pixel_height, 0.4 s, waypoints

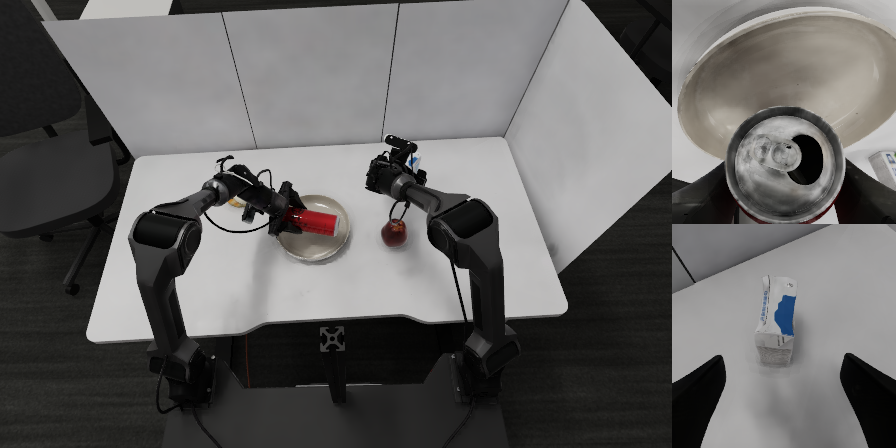R 161 830 677, 38 68 63, 87 -2 -50, 82. L -120 869 552, 57 82 3, 20 -17 96, 57. Camera 953, -2 85 53, 100 3 0

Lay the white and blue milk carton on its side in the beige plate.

R402170121503499499499 L297223080495497499495
